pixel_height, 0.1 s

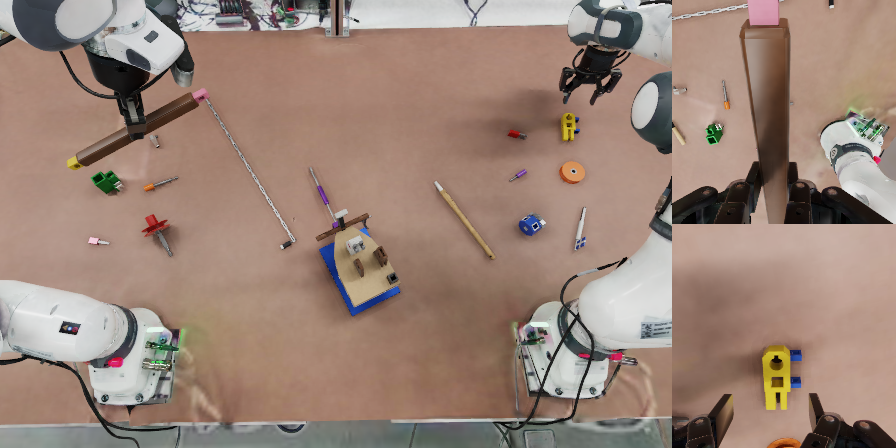R 683 947 714, 9 96 -28, 98 -14 -16, 63. L -348 578 387, -27 95 -15, 41 -3 -91, 22. Camera 1042, -1 94 34, 100 1 0

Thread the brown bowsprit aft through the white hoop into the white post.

R579101095500500500499 L139112473502506505478
